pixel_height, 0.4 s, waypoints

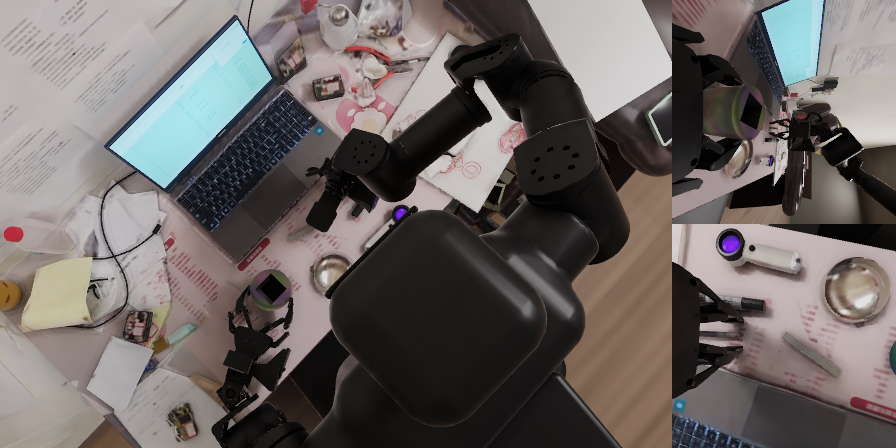R 22 1205 223, 0 100 -1, -88 0 48, 35. L -137 1163 -9, 31 14 94, 95 0 -32, 83. Camera 1217, 0 99 11, 100 0 0

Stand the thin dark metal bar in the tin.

R346187011501500500465 L272292054500500500489
